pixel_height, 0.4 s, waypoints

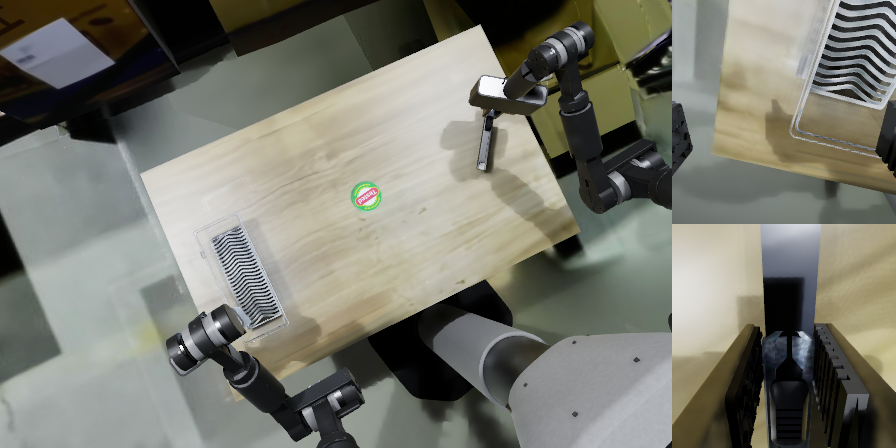R 375 1125 364, 0 100 -1, 98 0 -18, 21. L -231 1020 -146, 0 100 -5, 76 4 64, 80. Camera 1169, 0 100 8, 100 0 0

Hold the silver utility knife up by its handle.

R436124073496519502479 L224335149500500500500
